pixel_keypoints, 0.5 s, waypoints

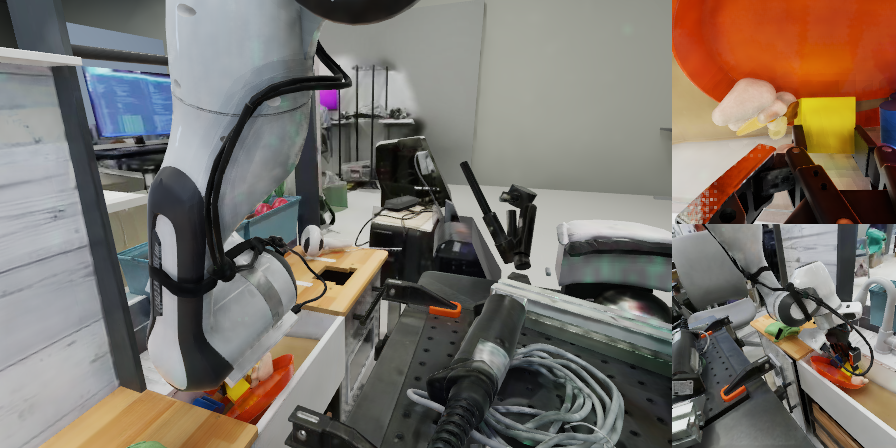R -186 274 674, -3 80 59, -56 48 -68, 38. Camera 518, 0 -96 -29

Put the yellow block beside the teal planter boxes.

R410575534417631525407641567
